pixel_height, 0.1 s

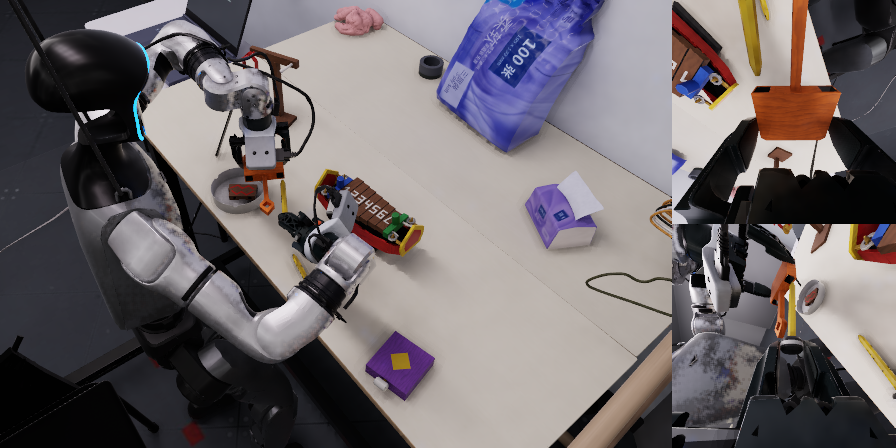R -82 698 625, -61 28 74, 49 87 7, 24. L -135 694 771, -3 100 9, -99 -1 -14, 72. Camera 851, 0 75 66, 100 0 0

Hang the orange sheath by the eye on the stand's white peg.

R287220152504496500489 L263162157500500500486
